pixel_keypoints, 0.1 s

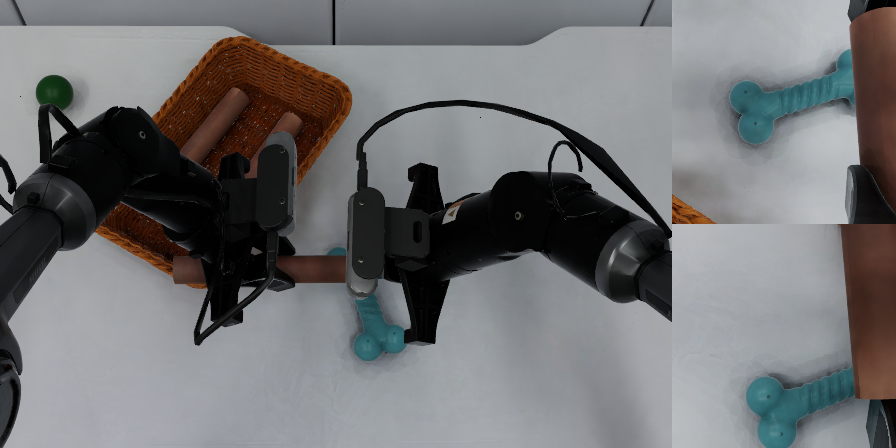R 38 41 864, -51 22 83, 4 -96 28, 0. L -52 38 857, 54 39 74, 0 89 -47, 26. Camera 931, 0 -46 -89

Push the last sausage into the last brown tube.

R641533501562589502562558502 L345462484431569490429509488
